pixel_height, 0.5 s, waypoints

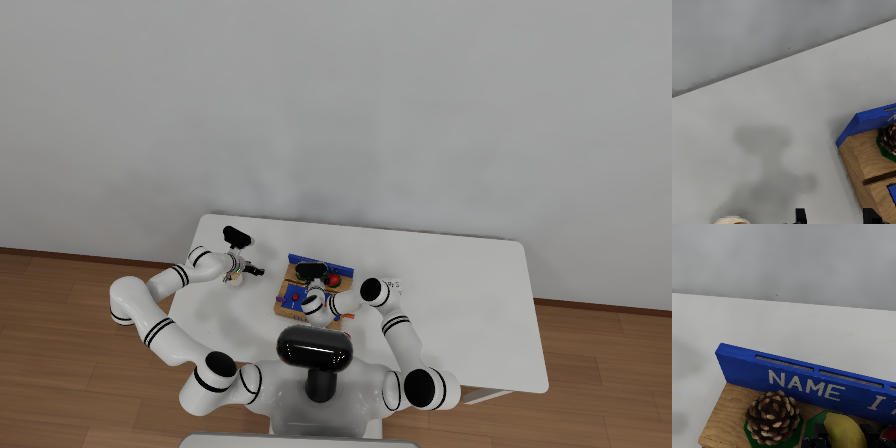R -52 1284 542, 0 76 65, 100 0 1, 31. L -274 1205 539, 21 91 35, 87 -1 -49, 52. Camera 1396, 1 86 51, 100 -1 0

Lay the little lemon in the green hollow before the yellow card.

R318277095500500500489 L254268192500500500501
